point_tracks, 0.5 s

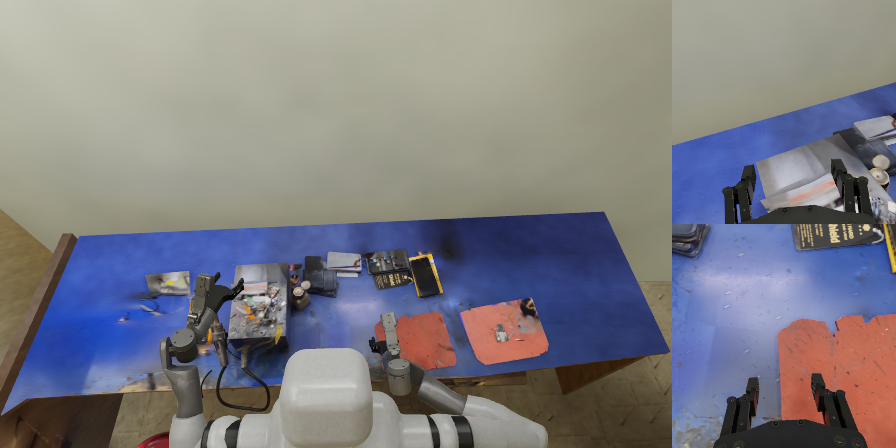R 153 383 1335, -7 -12 99, 99 -13 6, 51. L -330 170 1240, 26 -59 77, 97 20 -17, 72. Camera 1402, -2 -57 -82
0: (389.4, 354.8, 1.216)
1: (371.6, 340.3, 1.332)
2: (392.3, 337.3, 1.337)
10: (210.4, 307.8, 1.148)
11: (243.4, 282.0, 1.232)
12: (216.0, 275.5, 1.248)

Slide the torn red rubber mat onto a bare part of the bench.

0: (387.4, 358.3, 1.254)
1: (370.5, 345.1, 1.371)
2: (390.5, 342.2, 1.375)
